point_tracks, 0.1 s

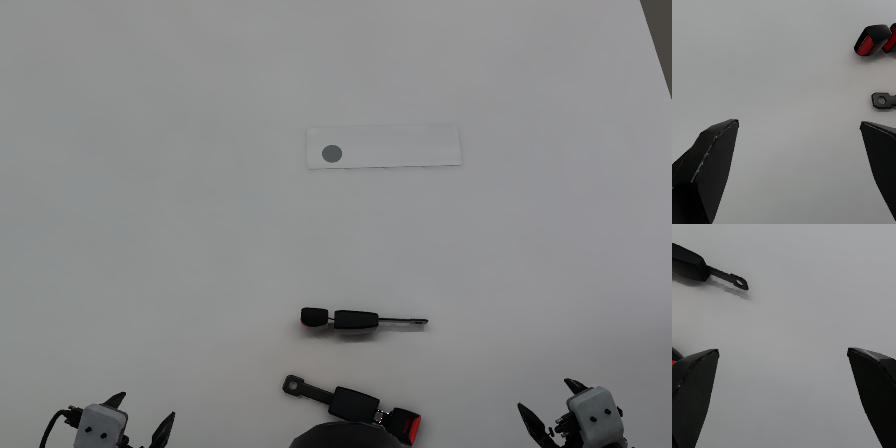R 286 235 809, -36 -44 82, 91 -36 20, 70. L -258 251 812, 32 -48 82, 93 32 -17, 71. Camera 1020, 0 -39 -92
0: (614.0, 467.0, 0.711)
1: (519.7, 412.4, 0.800)
2: (575.8, 384.0, 0.818)
10: (87.0, 483.6, 0.714)
11: (174.9, 422.1, 0.804)
12: (116.0, 397.1, 0.820)

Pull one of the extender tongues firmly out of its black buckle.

0: (606.4, 466.4, 0.716)
1: (512.2, 416.3, 0.806)
2: (566.3, 385.1, 0.825)
10: (97.0, 478.8, 0.721)
11: (186.7, 425.6, 0.810)
12: (131.5, 394.5, 0.827)
